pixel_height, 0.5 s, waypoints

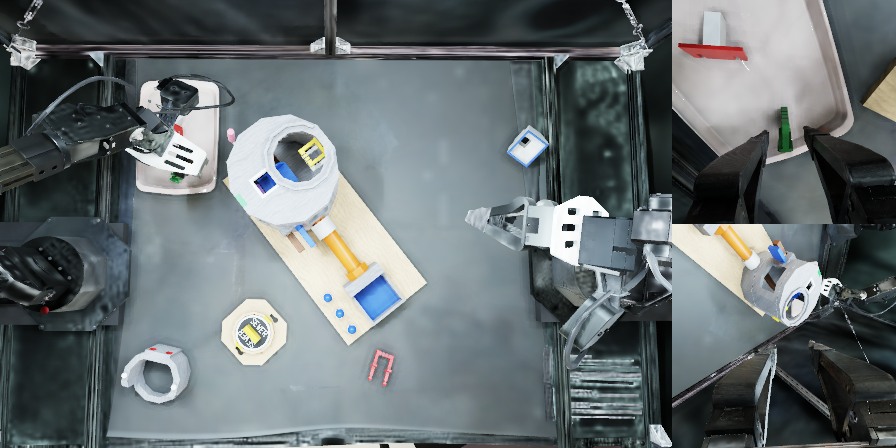R 177 494 56, -68 72 13, -73 -68 -4, 28. L -278 805 188, -1 100 -1, 92 0 -38, 29. Camera 846, 2 99 10, 100 -2 0

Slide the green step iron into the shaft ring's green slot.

R484219352500500500501 L177166041500500500471
